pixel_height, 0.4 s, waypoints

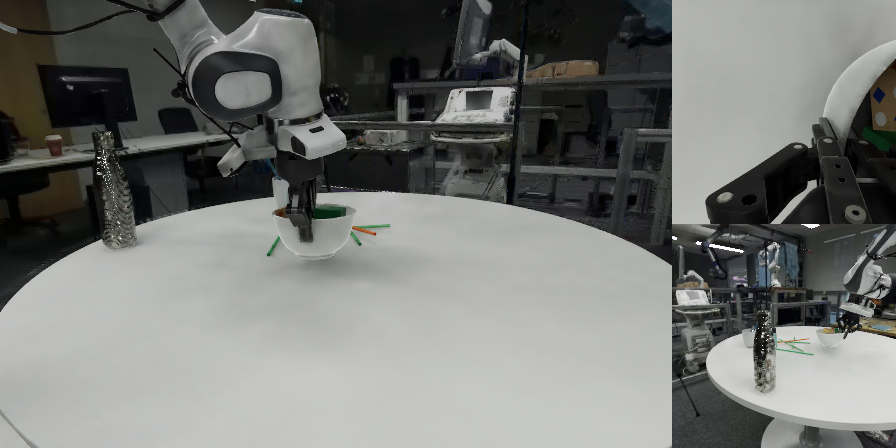R -55 224 716, 3 97 26, 15 -26 95, 8. Camera 314, -1 28 96, 100 3 0

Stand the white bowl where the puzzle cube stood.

R309226101501501499492
